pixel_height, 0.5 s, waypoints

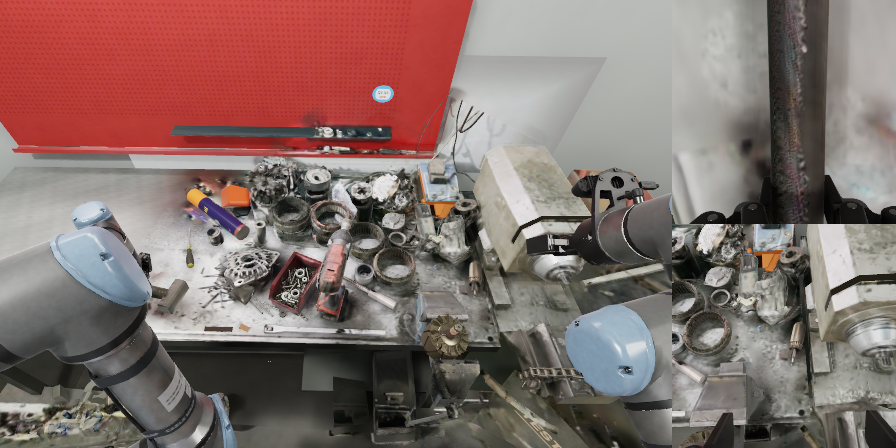R 410 518 406, 3 86 51, 100 -1 -4, 87. L -547 899 555, 0 100 -1, 23 1 97, 37. Camera 959, 1 74 67, 100 -1 0

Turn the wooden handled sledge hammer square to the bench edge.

L143287062500489500463
